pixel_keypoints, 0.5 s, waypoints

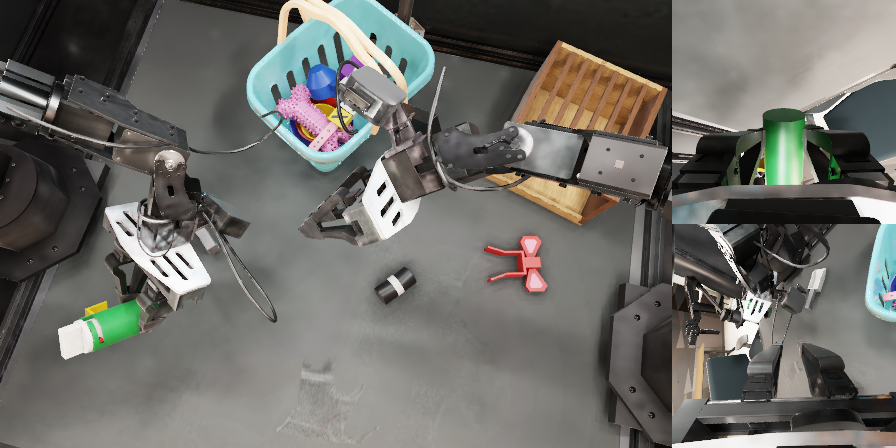R -23 -2 516, -81 27 51, 37 -44 82, 29. L -232 106 577, -33 80 50, 70 56 -43, 38. Camera 700, -1 -29 -96

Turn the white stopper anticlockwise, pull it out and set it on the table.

R580443500467514496489481503 L330476538335625513318622467
